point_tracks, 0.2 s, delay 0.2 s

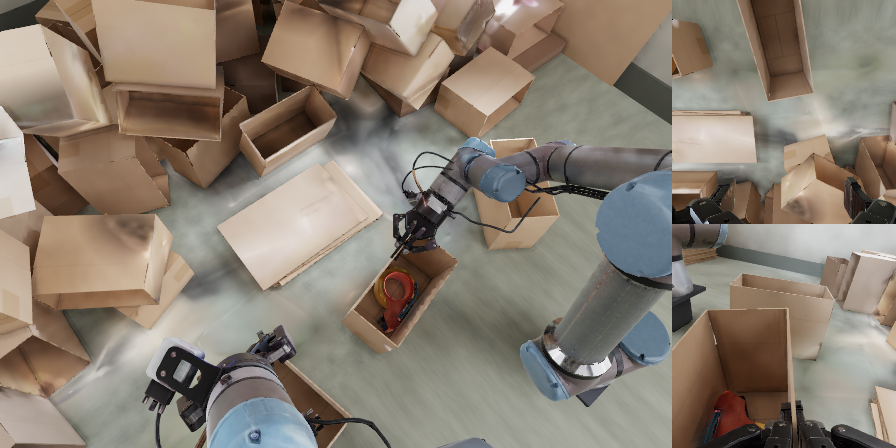R 144 74 1018, -59 78 19, -77 -62 16, 3. L -140 185 581, -31 5 95, -80 53 -28, 88. Camera 1127, 0 -46 -89
0: (427.6, 215.3, 0.996)
1: (399.9, 257.8, 1.016)
2: (392.2, 251.6, 1.020)
10: (241.9, 387.2, 0.466)
11: (198.7, 384.6, 0.565)
12: (266.7, 335.4, 0.596)

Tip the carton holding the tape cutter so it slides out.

0: (422.7, 205.7, 0.983)
1: (401.6, 253.0, 0.994)
2: (394.6, 249.5, 0.988)
10: (241.9, 387.1, 0.466)
11: (198.7, 384.5, 0.565)
12: (266.7, 335.4, 0.596)
